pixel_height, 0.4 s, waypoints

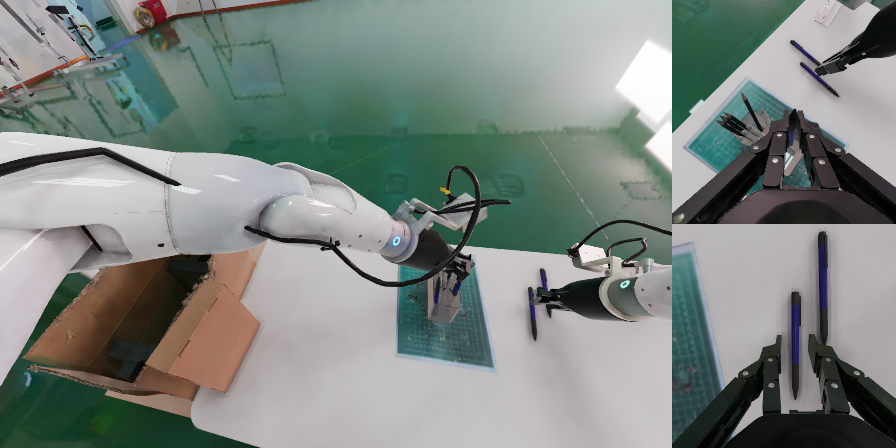R 424 652 263, 7 92 37, 93 7 -36, 28. L 211 482 284, 67 71 21, 39 -10 -91, 9. Camera 707, -9 75 65, 99 12 0

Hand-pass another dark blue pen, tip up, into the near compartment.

R536308024503499501501 L460282164500501499491
